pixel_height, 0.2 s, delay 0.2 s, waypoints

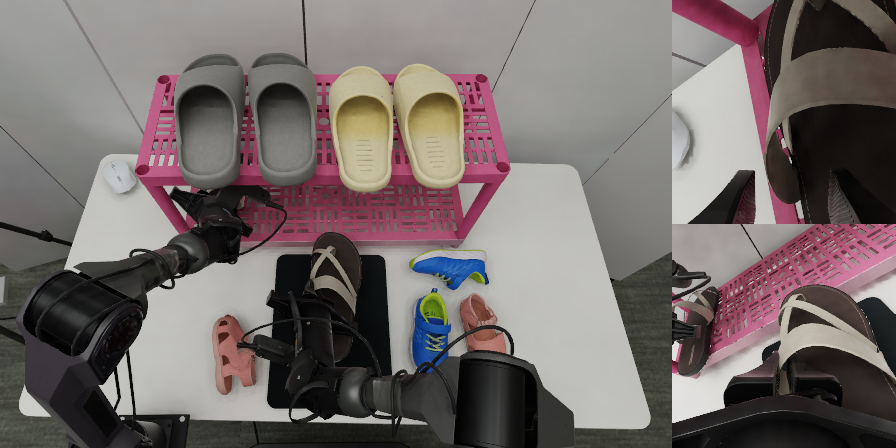R -35 742 253, -6 56 83, 87 43 -22, 6. L -247 743 434, -35 65 67, 77 61 -20, 31. Camera 866, 1 89 46, 100 -1 0

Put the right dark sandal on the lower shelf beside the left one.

R313287129502501499494 L208234114491500481503
